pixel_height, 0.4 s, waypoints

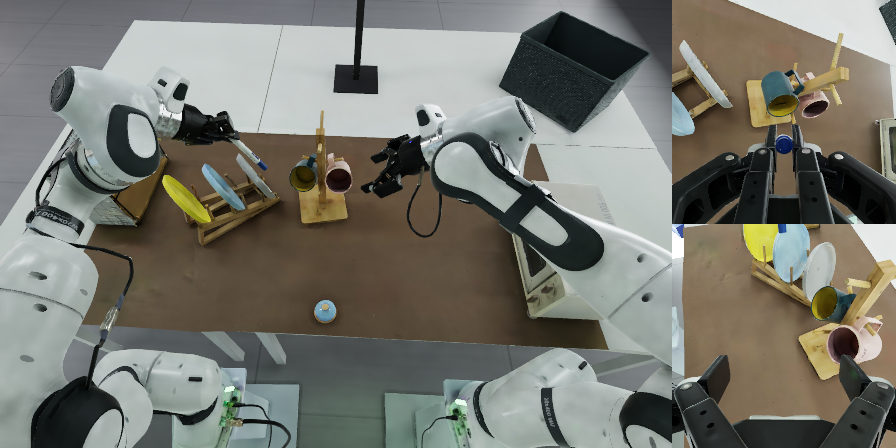R 77 630 527, -68 70 21, 29 0 96, 88. L -239 587 606, 45 74 49, 86 -51 -3, 15. Camera 1020, 0 85 53, 100 -1 0

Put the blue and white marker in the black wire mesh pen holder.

R369177388500501499500 L201133436498485514486
